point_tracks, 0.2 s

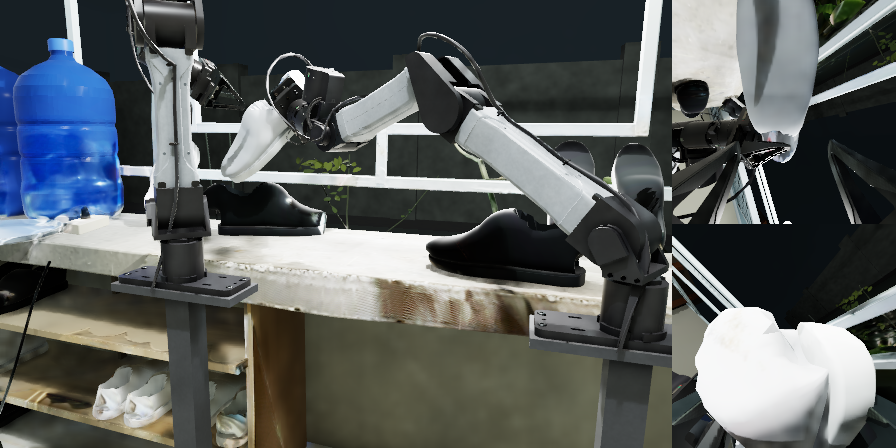R -101 -255 1089, -35 -41 84, 58 60 54, 78. L -209 -257 1049, 77 38 51, -33 -45 83, 95. Camera 241, 0 -98 -18
0: (305.6, 117.5, 0.989)
1: (273.5, 86.7, 1.063)
2: (302.7, 120.4, 1.116)
10: (179.6, 67.2, 0.987)
11: (229.5, 92.1, 1.096)
12: (238.8, 105.8, 1.001)

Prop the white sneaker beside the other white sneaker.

0: (305.5, 117.5, 0.989)
1: (279.8, 94.0, 1.074)
2: (296.8, 113.7, 1.105)
10: (193.1, 71.4, 0.989)
11: (240.5, 97.1, 1.100)
12: (251.7, 110.5, 1.004)
